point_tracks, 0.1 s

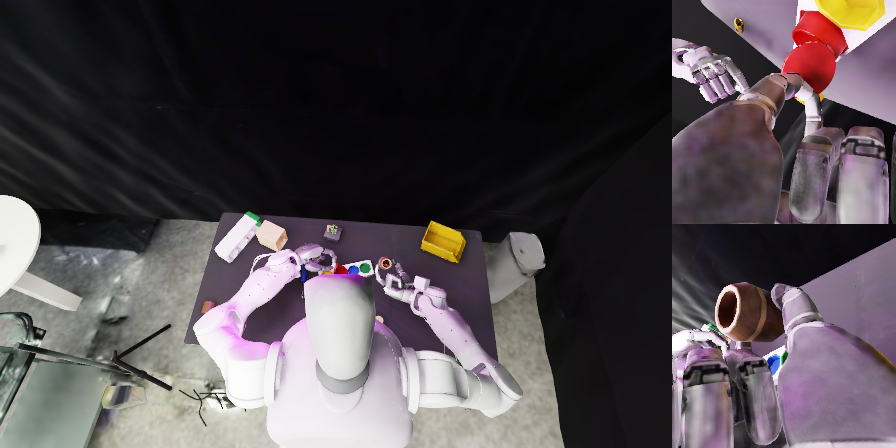R 192 151 1303, -31 -90 31, 95 -31 3, 44, tips -48 -70 200, -47 -128 201, -25 -78 97, -4 -80 91, 14 -85 82. L -11 164 1376, 74 52 44, 30 -83 47, 12, tips -39 91 189, -40 113 191, -22 83 95, -3 85 90, 15 90 78. Camera 1357, -1 -50 -87
0: (398.1, 294.2, 1.267)
1: (378.7, 266.4, 1.303)
2: (394.7, 261.1, 1.304)
3: (-0.048, -0.070, 0.200)
4: (-0.047, -0.128, 0.201)
5: (-0.025, -0.078, 0.097)
6: (-0.004, -0.080, 0.091)
7: (0.014, -0.085, 0.082)
10: (310.4, 250.5, 1.324)
11: (334.6, 261.5, 1.384)
12: (332.1, 268.5, 1.369)
13: (-0.039, 0.091, 0.189)
14: (-0.040, 0.113, 0.191)
15: (-0.022, 0.083, 0.095)
16: (-0.003, 0.085, 0.090)
17: (0.015, 0.090, 0.078)

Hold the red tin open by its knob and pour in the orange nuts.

0: (398.1, 294.2, 1.267)
1: (380.5, 265.8, 1.303)
2: (392.9, 261.7, 1.304)
10: (309.8, 250.6, 1.327)
11: (333.6, 262.2, 1.385)
12: (331.7, 267.9, 1.373)
